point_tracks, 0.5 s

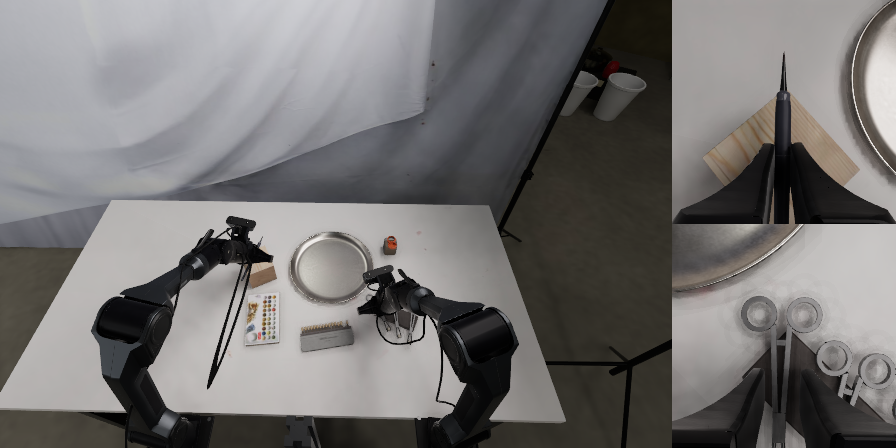R 128 231 986, -10 35 93, 95 -23 19, 20. L -237 83 1007, 15 11 98, 96 21 -17, 9. Camera 956, 0 -63 -78
0: (392.0, 299.5, 0.874)
1: (374.7, 307.7, 0.982)
2: (388.0, 303.7, 0.990)
10: (235.5, 251.4, 0.889)
11: (258.2, 253.9, 1.004)
12: (249.0, 251.6, 1.009)

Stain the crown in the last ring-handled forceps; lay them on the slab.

0: (399.7, 302.3, 0.819)
1: (377.0, 311.9, 0.925)
2: (397.7, 305.3, 0.937)
10: (236.6, 257.5, 0.908)
11: (257.5, 259.5, 1.024)
12: (251.2, 257.9, 1.028)
